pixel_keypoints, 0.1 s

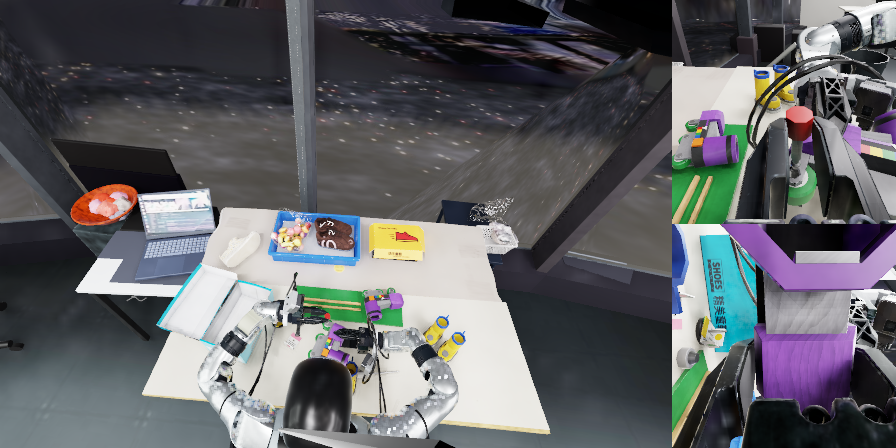R 3 330 858, -100 -6 3, 2 -67 -74, 51. L -32 264 842, 100 9 3, -5 73 -68, 14. Camera 1019, 3 -67 -74

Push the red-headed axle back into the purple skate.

R542673500501672483501666518 L447634509488645516488634505
